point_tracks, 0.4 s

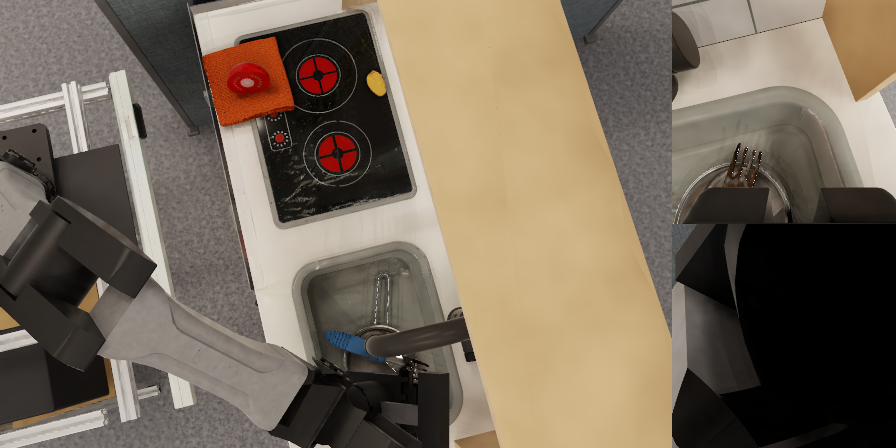R 57 227 803, 56 14 82, -3 99 -15, 5. Camera 793, 0 -17 -99
0: (327.6, 404.8, 0.705)
1: (379.6, 386.0, 0.805)
2: (379.2, 405.4, 0.801)

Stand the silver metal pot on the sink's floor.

0: (327.5, 402.3, 0.711)
1: (378.1, 385.3, 0.811)
2: (377.9, 400.7, 0.808)
